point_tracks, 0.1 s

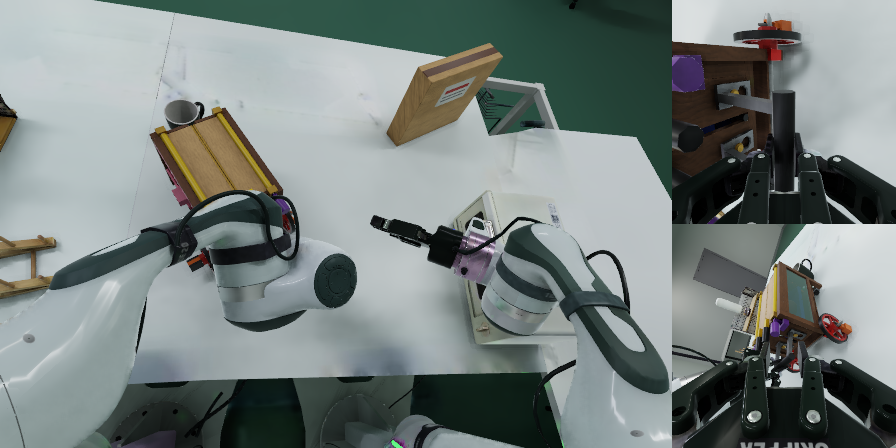R 86 -2 696, -90 -33 28, 24 16 96, 33. L -149 56 739, -44 -5 90, 39 89 24, 19. Camera 868, 19 -42 -89
0: (435.9, 243.5, 0.662)
1: (376.5, 221.0, 0.671)
2: (379.7, 225.1, 0.721)
10: (284.3, 257.0, 0.631)
11: (271.4, 257.4, 0.744)
12: (263.5, 241.6, 0.734)

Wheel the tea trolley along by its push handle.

0: (435.9, 243.3, 0.662)
1: (376.5, 220.9, 0.671)
2: (379.7, 225.1, 0.722)
10: (279.5, 251.4, 0.637)
11: (265.7, 249.0, 0.747)
12: (261.9, 240.9, 0.743)
